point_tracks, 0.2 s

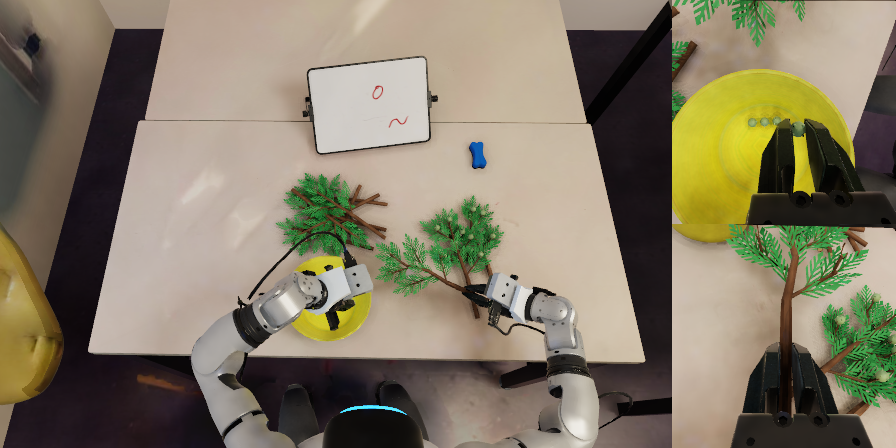R 264 135 953, -75 -14 64, 39 -89 26, 8. L 27 147 922, 49 21 85, 31 87 -39, 11. Camera 1008, -1 -40 -92
0: (529.7, 307.1, 0.875)
1: (466.4, 298.3, 0.949)
2: (470.9, 285.2, 0.956)
10: (317.4, 295.1, 0.821)
11: (352.7, 307.6, 0.916)
12: (347.6, 292.8, 0.928)

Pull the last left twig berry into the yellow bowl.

0: (512.8, 297.9, 0.882)
1: (452.4, 284.5, 0.958)
2: (456.5, 276.0, 0.964)
10: (313.0, 299.1, 0.845)
11: (348.8, 310.4, 0.940)
12: (343.8, 296.3, 0.952)
